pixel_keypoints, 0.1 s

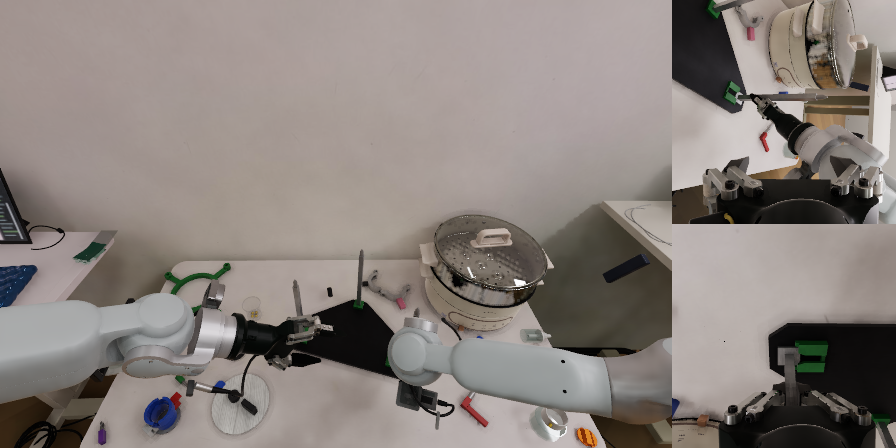R 181 326 805, 16 34 93, -96 -18 23, 12. L -9 228 582, 84 29 47, 51 -72 -47, 90. Camera 833, -1 -76 -65

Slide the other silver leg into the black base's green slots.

R570692500572691502563688498 L435673500
